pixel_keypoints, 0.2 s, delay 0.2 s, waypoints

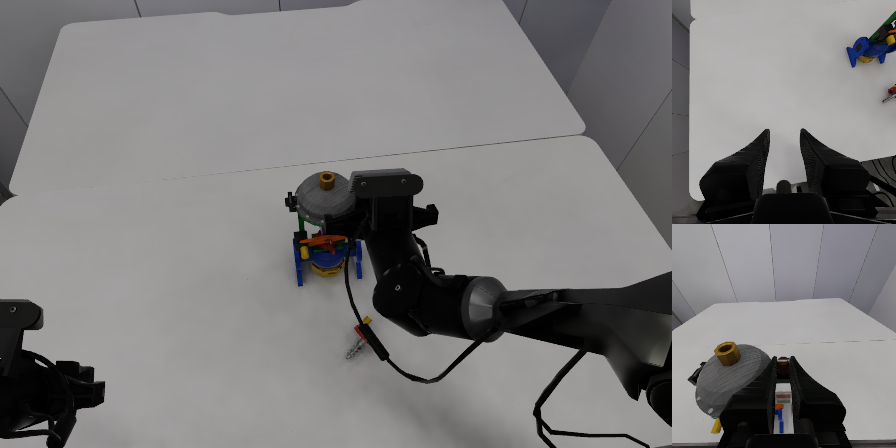R 48 -48 658, -14 -58 80, 99 -8 12, 12. L -295 168 515, 0 13 99, 100 1 0, 36. Camera 688, 0 -60 -80

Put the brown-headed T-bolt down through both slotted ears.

R555519490525439488539438487 L152772501259728501204728501
